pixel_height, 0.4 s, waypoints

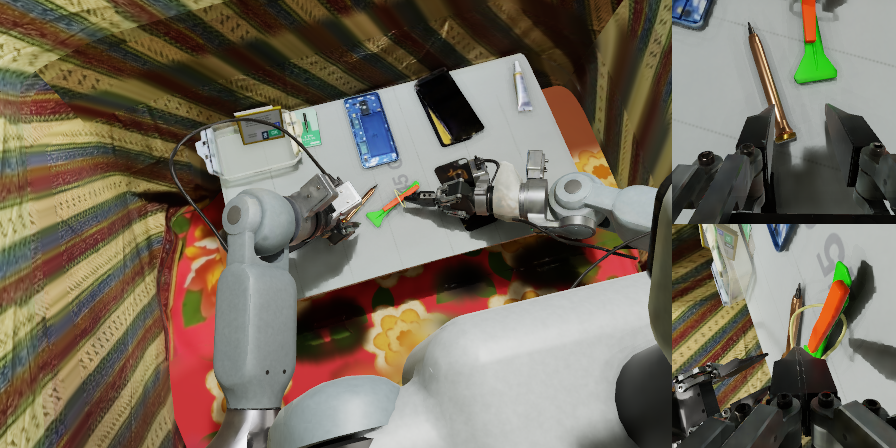R 130 1014 364, -91 39 15, 36 91 -19, 1. L 24 1009 326, 46 84 29, 54 0 -84, 33. Camera 1056, -1 96 30, 100 1 0

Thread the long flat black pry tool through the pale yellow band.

R409199042500500500499 L276245042504507494502
